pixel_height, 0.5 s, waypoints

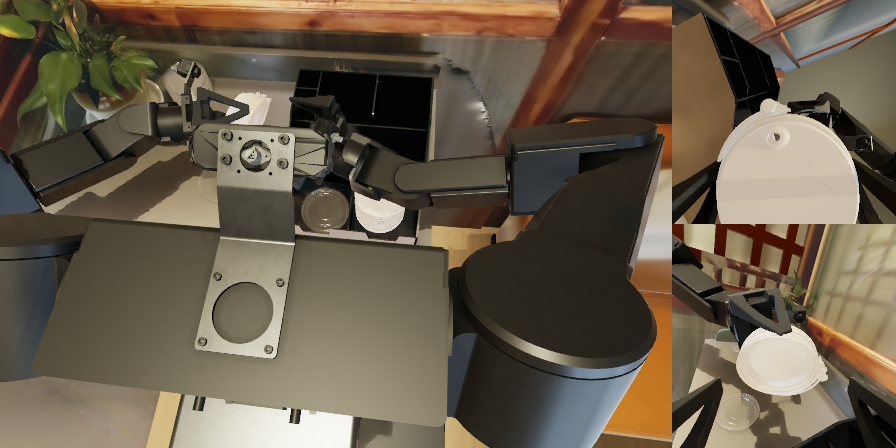R -123 564 411, -89 -10 45, 46 -24 85, 98. L -187 575 445, 99 8 10, 11 -93 -35, 89. Base. Camera 773, -6 92 40, 100 7 0

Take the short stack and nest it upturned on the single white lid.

R274125213508496506501 L245116212497499491497 B500500500
